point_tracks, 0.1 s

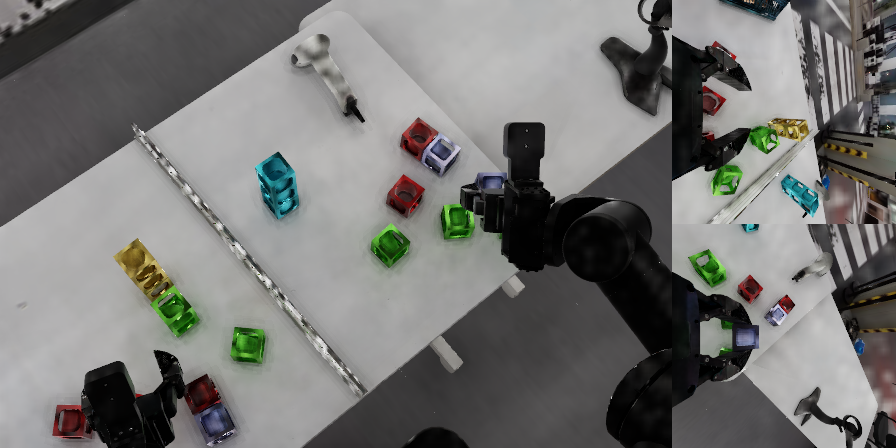R 244 -50 1168, 0 -23 97, 100 0 0, 44. L -295 207 1069, -29 -39 87, 93 -33 17, 73. Camera 1167, 0 -36 -93
0: (508.3, 207.7, 1.051)
1: (470.8, 192.1, 1.168)
2: (511.7, 192.1, 1.168)
10: (136.1, 419.4, 0.964)
11: (162.3, 356.1, 1.076)
12: (99.4, 379.3, 1.061)

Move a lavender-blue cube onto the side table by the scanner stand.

0: (514.2, 185.8, 1.061)
1: (492.1, 171.8, 1.178)
2: (504.8, 172.3, 1.178)
10: (102.0, 433.2, 0.951)
11: (141.1, 372.5, 1.066)
12: (75.1, 389.0, 1.053)
